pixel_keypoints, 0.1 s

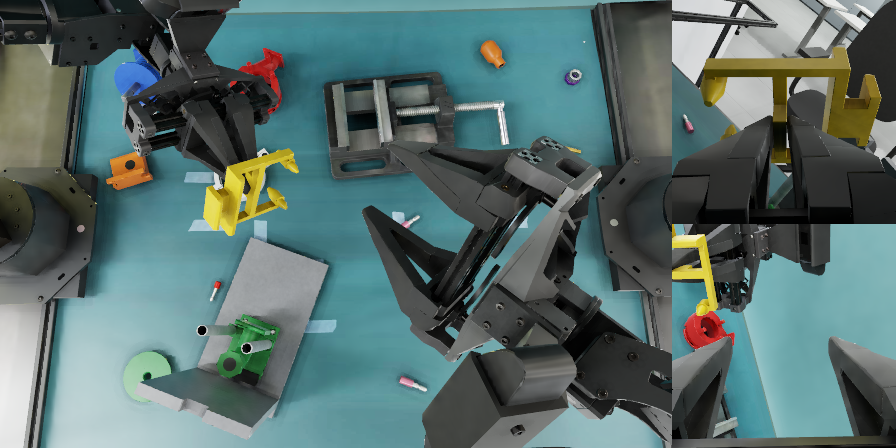R 38 -25 317, -70 -58 41, 25 -74 -63, 53. L -87 -44 446, 54 82 -19, -72 34 -60, 7. Camera 673, -2 -23 -97

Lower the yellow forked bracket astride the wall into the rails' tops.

R747599476565499485604362471 L338297413396463467413450458
